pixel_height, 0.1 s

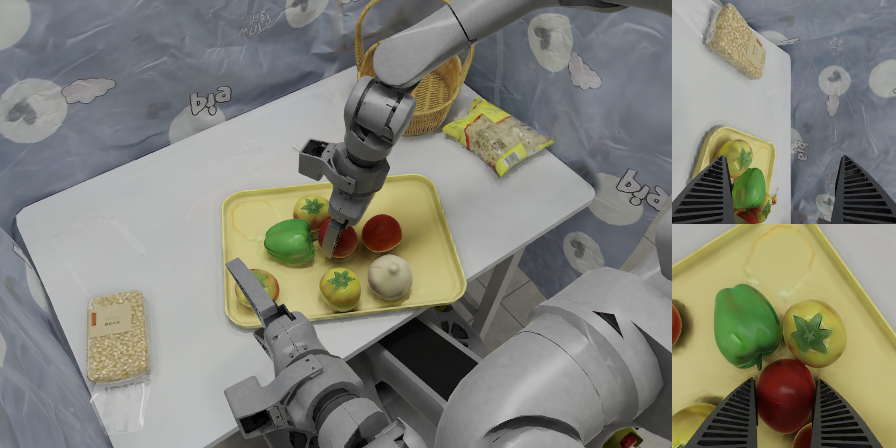R 4 869 630, -16 98 8, 44 0 90, 67. L -120 721 410, -50 38 78, -21 -93 31, 119. Camera 906, 0 80 60, 100 0 0

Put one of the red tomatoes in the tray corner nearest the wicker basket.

R339228063500500500495
